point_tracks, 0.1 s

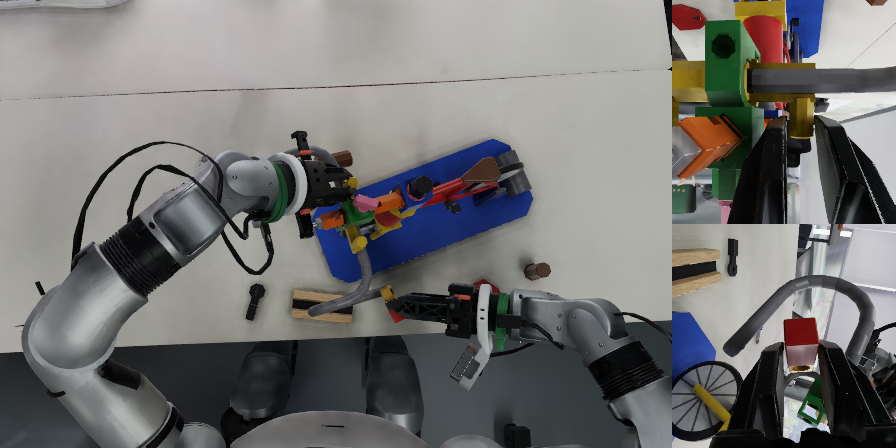R 76 99 692, -95 -5 30, -30 -1 -95, 16. L 13 -47 659, 69 -7 72, -27 -95 16, 12. Camera 862, -1 -15 -99
0: (499.1, 314.0, 0.656)
1: (400.5, 302.6, 0.709)
2: (394.8, 306.2, 0.675)
10: (267.3, 186.9, 0.572)
11: (343.3, 171.3, 0.661)
12: (350.8, 197.3, 0.656)

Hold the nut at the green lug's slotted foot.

0: (496.8, 300.7, 0.674)
1: (397.0, 286.9, 0.701)
2: (396.6, 287.5, 0.681)
10: (267.3, 186.9, 0.572)
11: (344.8, 176.4, 0.660)
12: (349.4, 192.5, 0.657)
